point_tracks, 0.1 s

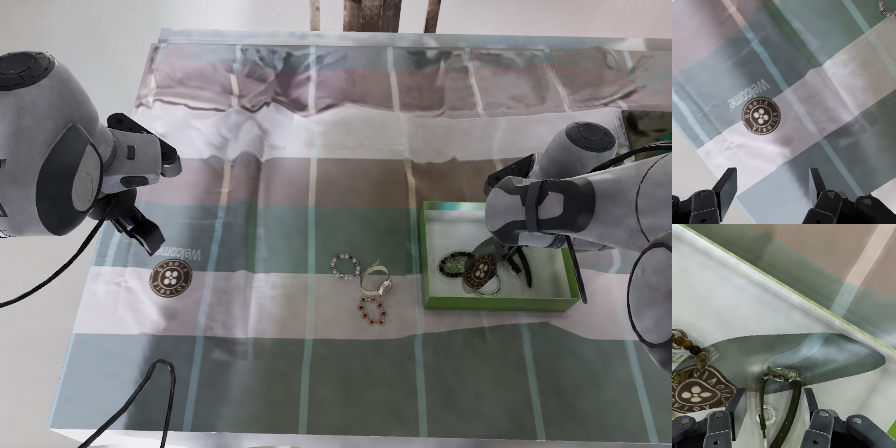R 356 45 1028, 0 48 88, 88 -42 23, 51. L -305 20 797, 0 48 88, 80 53 -29, 63. Camera 964, 0 -48 -88
0: (535.0, 216.9, 0.923)
1: (500.4, 254.5, 1.020)
2: (528.8, 239.0, 1.037)
10: (108.1, 195.7, 0.692)
11: (156.9, 251.5, 0.785)
12: (119.9, 222.9, 0.809)

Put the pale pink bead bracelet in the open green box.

0: (533.8, 217.2, 0.923)
1: (499.0, 254.6, 1.020)
2: (527.2, 239.4, 1.036)
10: (108.1, 195.7, 0.692)
11: (156.8, 251.4, 0.785)
12: (120.1, 223.0, 0.809)
